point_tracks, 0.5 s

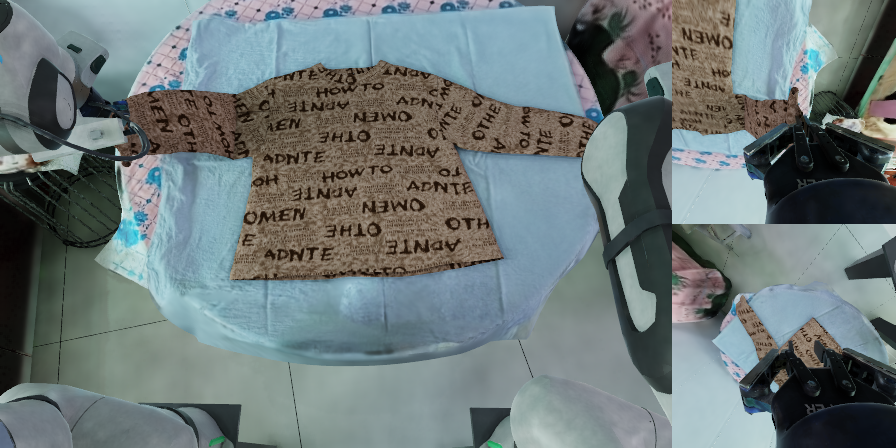R 394 -63 676, 5 15 99, -57 82 -9, 42. L -421 -166 875, -4 21 98, -96 26 -10, 9. Camera 933, -4 -44 -90
0: (662.5, 155.6, 0.557)
1: (620.5, 162.7, 0.679)
2: (598.4, 197.4, 0.673)
10: (78.0, 105.2, 0.757)
11: (102.0, 136.6, 0.873)
12: (117.8, 132.8, 0.876)

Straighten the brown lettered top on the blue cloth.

0: (662.7, 155.5, 0.557)
1: (620.7, 162.5, 0.679)
2: (598.5, 197.2, 0.673)
10: (67.3, 115.8, 0.810)
11: (94.3, 146.0, 0.925)
12: (104.6, 143.2, 0.927)
